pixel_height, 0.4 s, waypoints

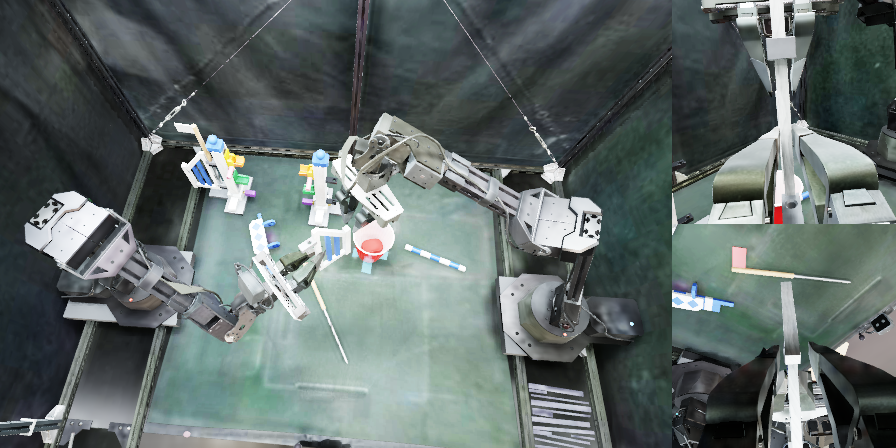R 41 685 313, -16 96 -22, 59 -8 -80, 22. L -22 713 265, 77 -25 59, 59 -8 -80, 8. Camera 984, 1 91 42, 100 -1 0

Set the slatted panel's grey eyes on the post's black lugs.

R347237252500499500501 L319252271500500500492
